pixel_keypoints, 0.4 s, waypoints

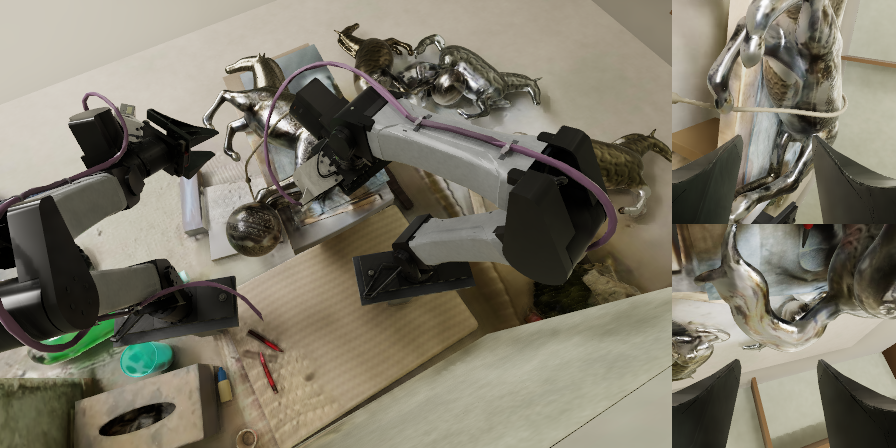R 58 -144 704, 5 -4 100, -61 -79 0, 57. L -253 -160 721, 42 -55 72, 35 -64 -69, 51. Camera 946, 0 -38 -93

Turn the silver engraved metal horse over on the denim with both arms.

R526404513543429510511391509 L343434537386369527387409522
